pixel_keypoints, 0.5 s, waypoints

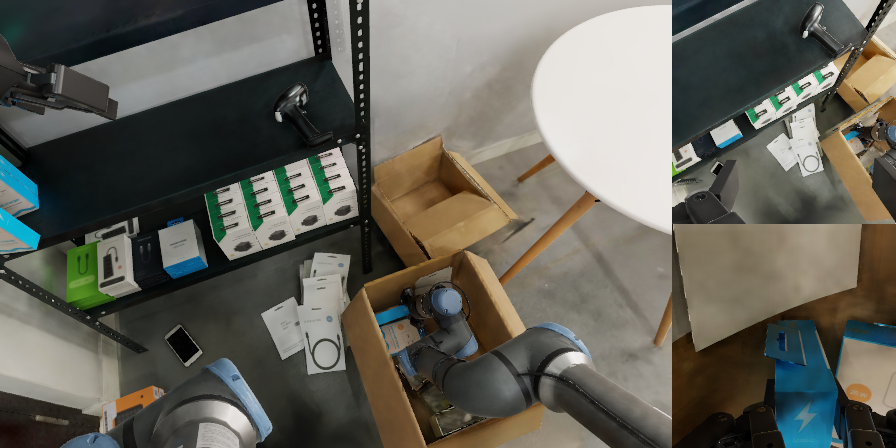R 234 293 1479, -24 26 93, 34 92 -17, 36. L -292 -131 493, 18 3 98, 98 11 -18, 88. Camera 1536, -10 -50 -86

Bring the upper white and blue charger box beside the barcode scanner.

R598602355579601365581610370
